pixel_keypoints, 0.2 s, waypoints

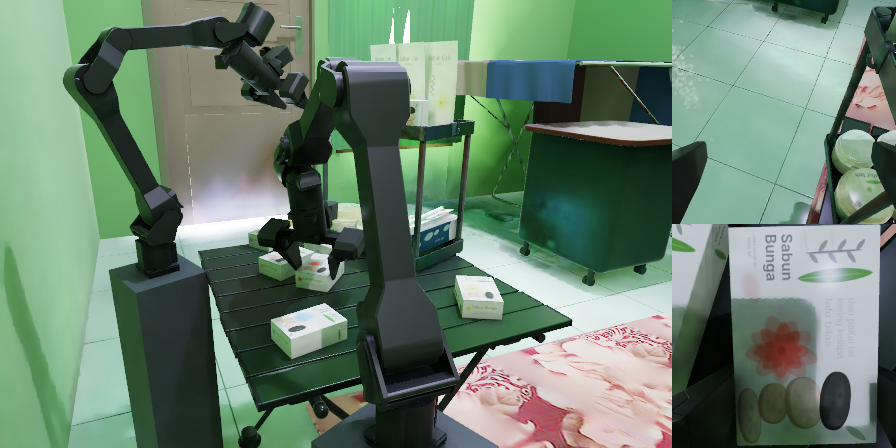R -37 86 853, 8 84 53, 93 12 -34, 59. L -95 -267 1065, 58 40 71, 69 22 -69, 85. Camera 373, 0 -95 -31

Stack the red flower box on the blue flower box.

R472486500462566498498575501 L422276500474327500445324500
